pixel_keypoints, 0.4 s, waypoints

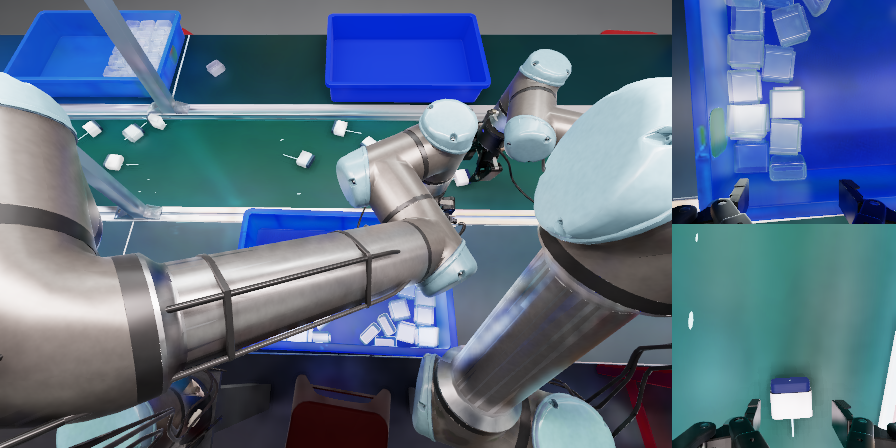R 344 -142 865, -8 42 90, 10 90 -41, 62. L 157 -5 729, 2 41 91, -99 -9 6, 75. Camera 765, -1 -41 -91

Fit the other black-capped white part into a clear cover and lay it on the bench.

R659376524632404519642439523 L582468552553504542589507546
